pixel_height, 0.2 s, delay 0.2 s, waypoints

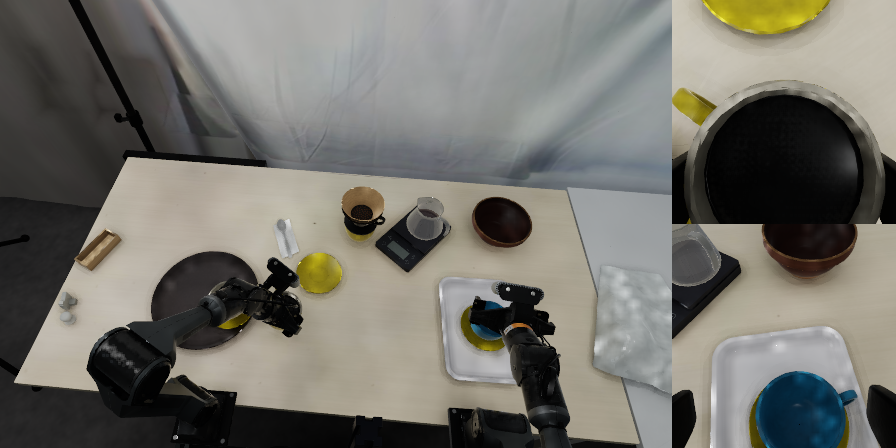R 374 831 346, 14 68 72, 98 0 -19, 99. L -116 950 379, 24 93 28, 78 -1 -63, 92. Camera 1023, 1 83 56, 100 -2 0

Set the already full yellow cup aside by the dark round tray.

R502307191500500501501 L283316054505501497489
